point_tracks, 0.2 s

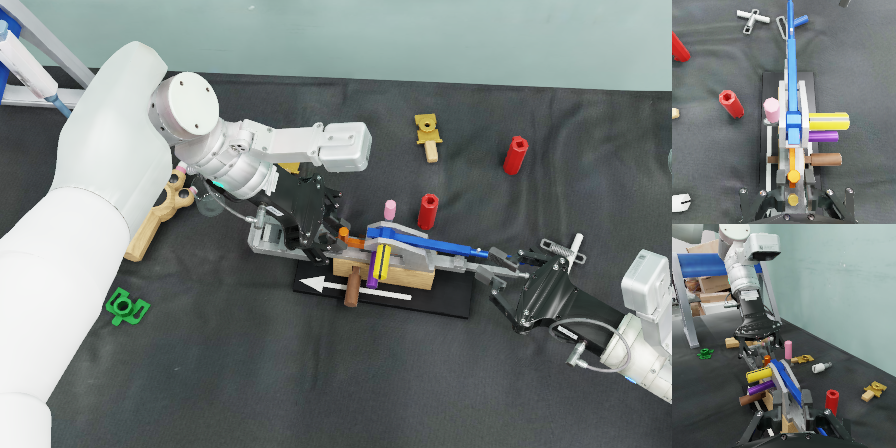R 166 46 872, -81 -49 32, 58 -73 35, 18. L 0 11 953, 63 45 64, -17 88 -45, 17. Camera 955, 0 -45 -89
0: (599.9, 329.0, 0.834)
1: (485.4, 282.2, 0.866)
2: (504.2, 254.6, 0.879)
10: (263.7, 183.0, 0.877)
11: (332.7, 248.0, 0.945)
12: (338.4, 219.1, 0.962)

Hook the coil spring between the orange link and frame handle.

0: (610.9, 318.1, 0.832)
1: (493.8, 277.9, 0.868)
2: (511.2, 248.9, 0.879)
10: (263.8, 182.9, 0.877)
11: (332.8, 247.8, 0.945)
12: (338.4, 219.0, 0.962)
